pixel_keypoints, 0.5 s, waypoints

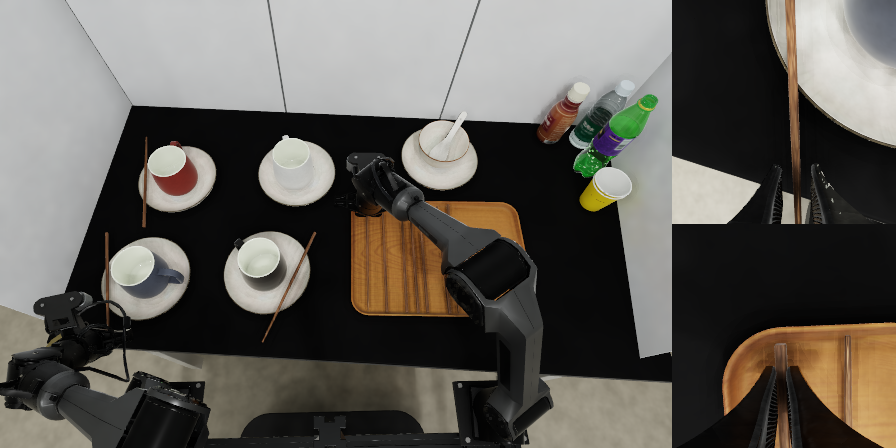R 69 -33 910, 1 19 98, 100 1 -1, 5. L -437 210 775, -11 4 99, 97 -20 12, 16. Camera 832, 0 -44 -90

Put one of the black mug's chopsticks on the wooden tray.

R535459506527480505535480505 L241689513284659511263666511
